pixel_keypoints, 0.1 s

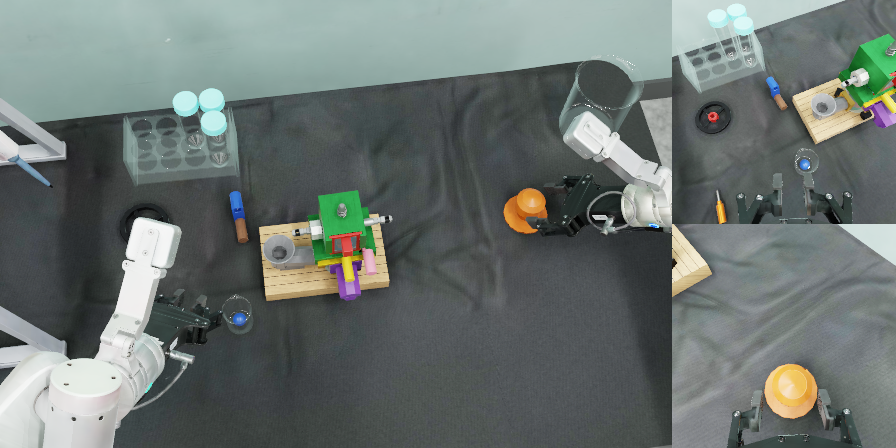R 293 -26 1158, -60 -1 80, 51 -77 38, 53. L -172 92 969, 20 -30 93, 96 26 -12, 19. Camera 1083, 0 -44 -90

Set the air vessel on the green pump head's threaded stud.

R780468505694501504716438505 L311686500367624500339613500
